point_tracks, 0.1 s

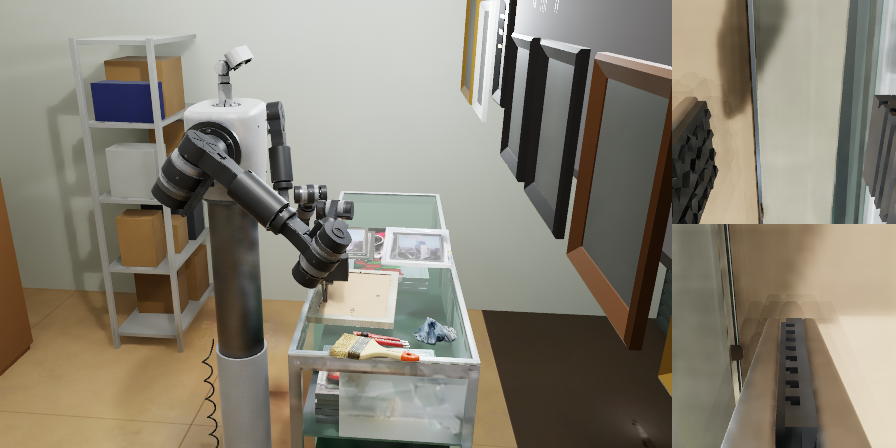R -31 224 1823, 4 94 33, 99 2 -16, 0. L -38 171 1953, 0 94 33, -99 -4 13, 40. Camera 877, 0 -94 -34
0: (324.1, 261.0, 1.783)
1: (322.6, 297.0, 1.825)
2: (329.0, 297.2, 1.822)
10: (323.9, 242.1, 1.913)
11: (315.3, 275.7, 1.957)
12: (333.3, 276.7, 1.949)

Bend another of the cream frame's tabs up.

0: (324.1, 261.0, 1.783)
1: (322.7, 297.0, 1.824)
2: (329.1, 297.2, 1.821)
10: (323.9, 244.9, 1.917)
11: (315.2, 278.4, 1.961)
12: (333.1, 279.4, 1.953)
